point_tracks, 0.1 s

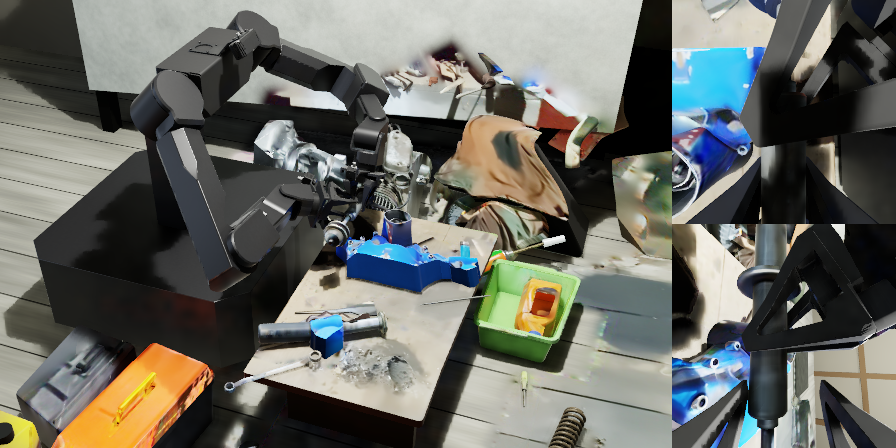R 32 -39 1947, 92 9 39, 34 -70 -63, 55. L 53 -46 1988, -17 97 19, -93 -22 30, 30. Camera 1215, 0 -83 -56
0: (303.2, 203.1, 1.900)
1: (343.7, 219.0, 1.970)
2: (354.3, 197.0, 1.923)
10: (365.6, 158.3, 1.966)
11: (348.1, 203.5, 1.996)
12: (366.6, 207.7, 1.981)

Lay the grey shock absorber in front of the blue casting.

0: (287.6, 201.7, 1.885)
1: (328.4, 218.2, 1.957)
2: (339.3, 196.3, 1.910)
10: (366.1, 158.3, 1.967)
11: (354.4, 204.9, 1.992)
12: (362.0, 206.5, 1.986)
